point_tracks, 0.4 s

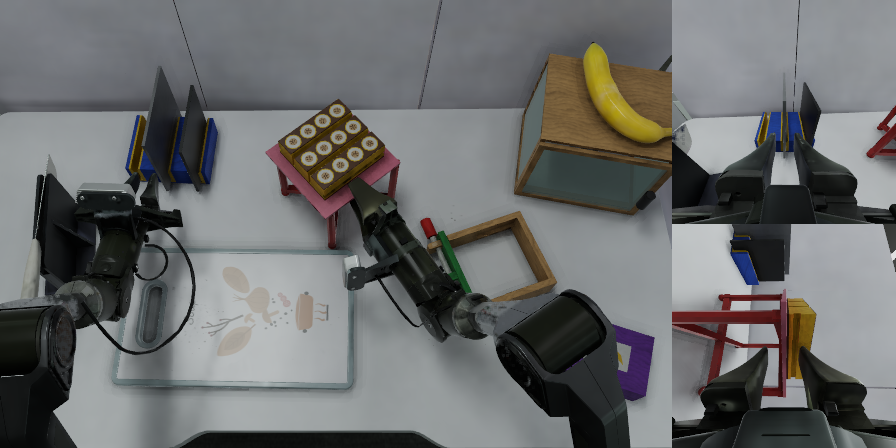R 33 -46 960, -53 -77 37, -3 -42 -91, 37. L -293 -65 994, 5 -74 67, 100 5 -3, 22. Camera 999, -2 -41 -91
0: (404.1, 256.7, 0.915)
1: (358.1, 201.8, 0.986)
2: (358.3, 183.9, 0.934)
10: (123.3, 241.2, 0.914)
11: (158.2, 182.4, 0.994)
12: (130.8, 181.2, 0.995)

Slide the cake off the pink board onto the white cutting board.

0: (404.2, 254.3, 0.916)
1: (358.5, 193.8, 0.969)
2: (358.5, 187.5, 0.951)
10: (123.2, 241.1, 0.914)
11: (158.4, 182.3, 0.994)
12: (130.5, 181.1, 0.995)
